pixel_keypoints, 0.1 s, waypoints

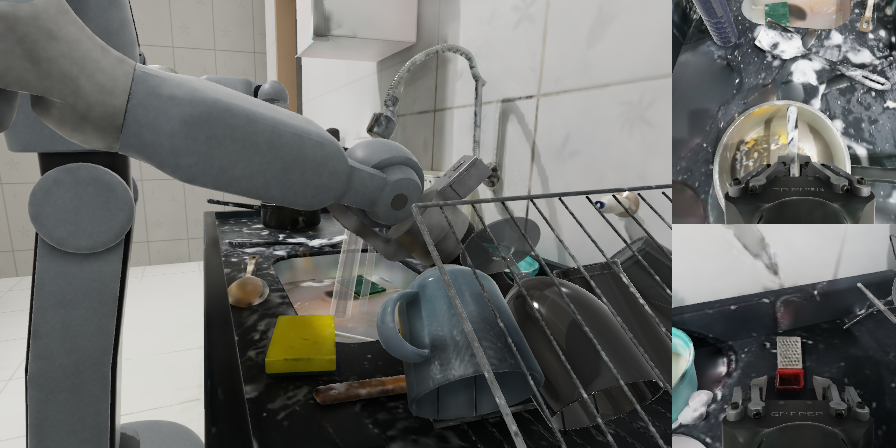R 270 137 473, 77 63 13, 1 20 -98, 55. L -148 -103 1154, 19 96 -19, -90 9 -42, 9. Camera 245, 0 -98 -20

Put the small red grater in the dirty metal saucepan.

R652580502705648508743696499 L444392500446448502454448498
